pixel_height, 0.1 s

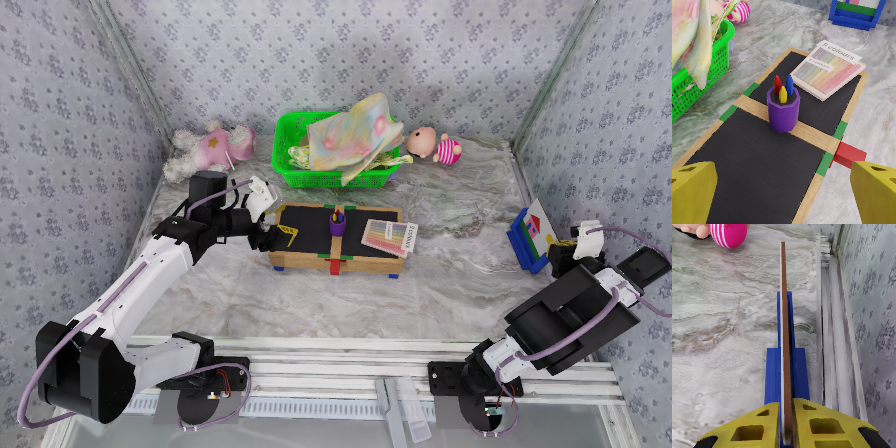R 511 736 435, -8 47 88, 99 -3 10, 3. L -112 651 451, 80 47 38, 43 -1 -90, 70. Camera 869, -1 83 56, 100 1 0

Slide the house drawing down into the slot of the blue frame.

R555246127496502503497 L287220218500500500501
